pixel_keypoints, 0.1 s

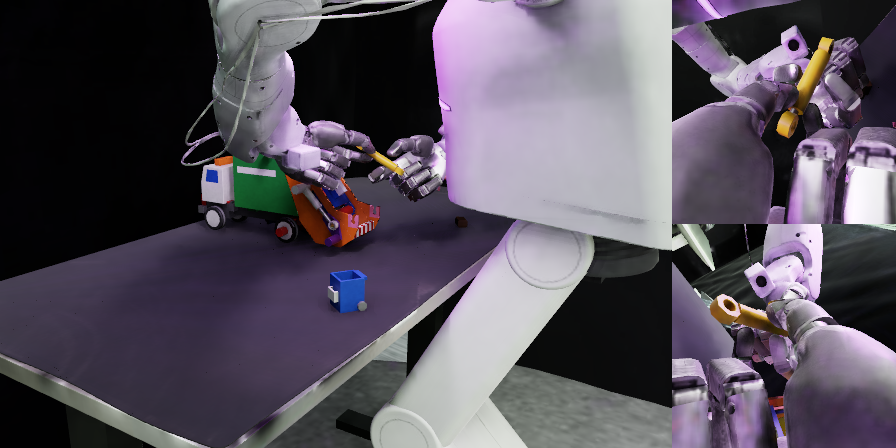R 85 -105 1044, -45 -4 -89, 50 -84 -22, 20, tips -38 -80 197, -34 -106 195, -18 -75 99, 1 -78 91, 19 -87 80. L 59 -119 1042, 99 12 11, -15 43 89, 11, tips -39 86 193, -38 104 193, -17 75 101, 3 76 93, 21 82 84. Camera 338, 0 -97 -26

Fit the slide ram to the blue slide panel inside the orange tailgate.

R577420506545426507559391506t500499500i500500500 L464380500534398495536390505
